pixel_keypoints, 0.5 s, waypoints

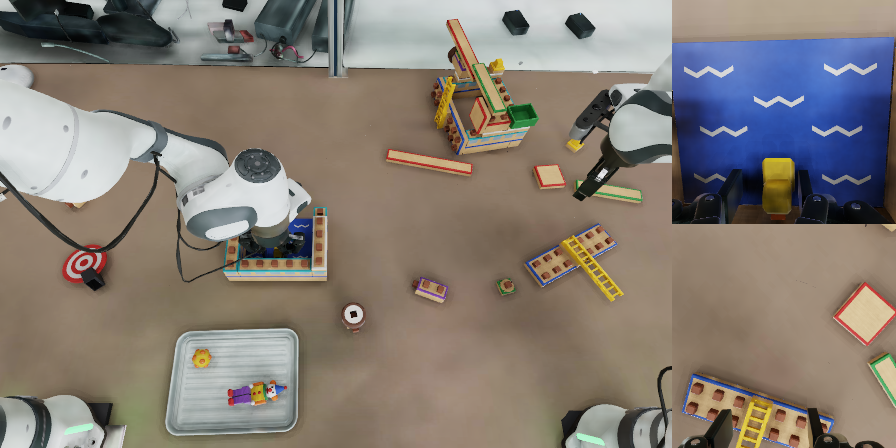R 521 -78 859, 0 47 88, 68 -65 35, 57. L -140 70 953, -4 46 89, 100 3 3, 44. Camera 904, 1 -45 -89

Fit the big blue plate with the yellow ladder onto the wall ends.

R792462521740517524770494514 L420464423445505434411507432
